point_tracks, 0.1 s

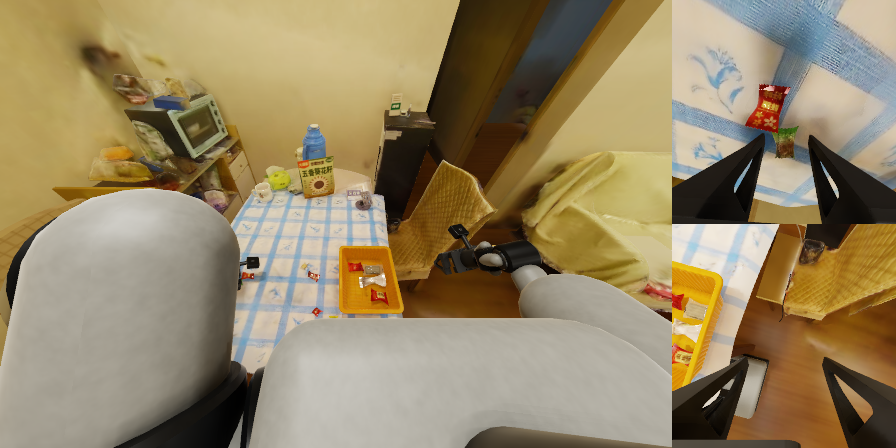R 392 129 659, -13 25 96, 97 -18 18, 89. L -390 231 742, 0 70 72, 39 66 -64, 51. Base. Camera 711, 0 -69 -72
0: (477.0, 258.1, 0.543)
1: (434.3, 264.2, 0.649)
2: (461.1, 257.4, 0.668)
10: (224.2, 266.2, 0.656)
11: (237.6, 290.5, 0.719)
12: (236.8, 274.9, 0.765)
base: (0.000, 0.000, 0.000)

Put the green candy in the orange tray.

10: (224.1, 266.2, 0.656)
11: (237.5, 290.3, 0.719)
12: (236.7, 275.2, 0.764)
